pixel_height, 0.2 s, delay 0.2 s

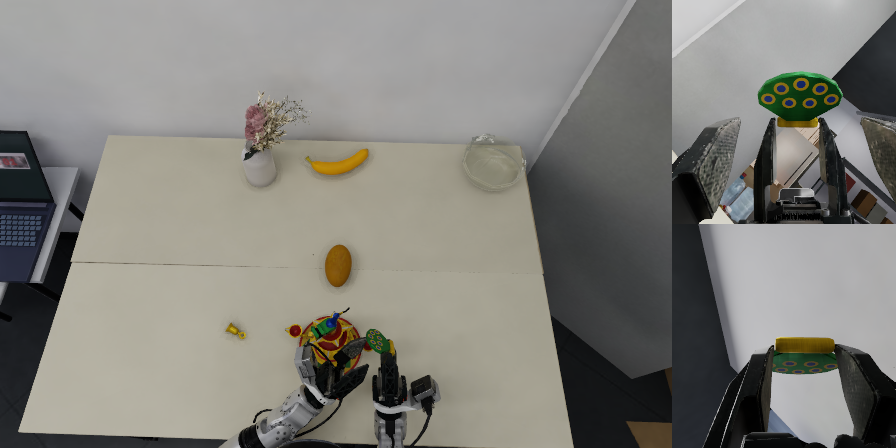R 81 847 180, -3 -72 69, 6 69 72, 35. L 34 854 176, 70 -53 48, -2 -68 -73, 75. Camera 1107, -1 89 46, 100 2 0

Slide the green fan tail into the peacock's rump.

R389352259500500500465 L373346269501499500501
